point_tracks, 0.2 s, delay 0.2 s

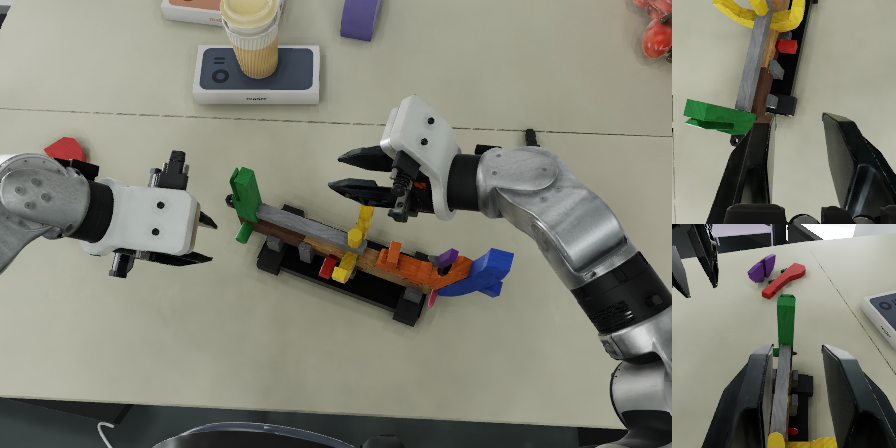R 8 -48 541, -90 -11 41, 29 -87 40, 24. L -124 18 542, 63 23 74, -16 97 -16, 25. Camera 683, 0 -41 -91
0: (469.5, 184.0, 0.492)
1: (337.3, 193.2, 0.532)
2: (350.4, 154.8, 0.550)
10: (87.2, 212.2, 0.453)
11: (202.1, 265.9, 0.539)
12: (211.4, 219.5, 0.546)

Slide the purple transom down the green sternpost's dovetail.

0: (467.7, 173.3, 0.490)
1: (335.1, 184.2, 0.530)
2: (348.1, 145.6, 0.548)
10: (23.9, 207.6, 0.425)
11: (136.4, 263.9, 0.526)
12: (153.6, 216.7, 0.529)
